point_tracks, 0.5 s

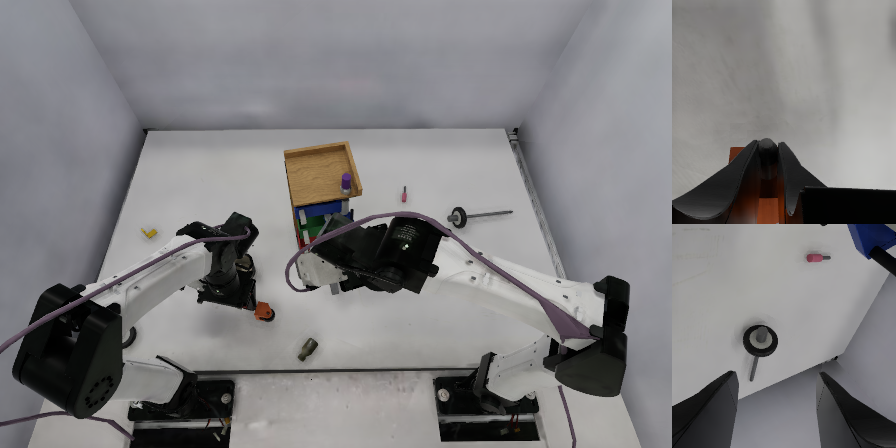R 73 41 703, -10 -6 99, -27 -96 -8, 39. L -189 176 828, -7 55 83, 19 -81 55, 10. Camera 852, 1 -53 -85
0: (392.0, 255.0, 0.584)
1: (380.0, 261.3, 0.705)
2: (371.8, 230.9, 0.700)
10: (241.1, 281.9, 0.729)
11: (250.8, 299.1, 0.837)
12: (246.4, 311.8, 0.820)

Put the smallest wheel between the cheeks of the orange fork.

0: (414.1, 248.1, 0.600)
1: (394.6, 245.8, 0.723)
2: (401.5, 215.7, 0.712)
10: (242.5, 281.4, 0.746)
11: (251.6, 298.4, 0.853)
12: (249.2, 306.9, 0.843)
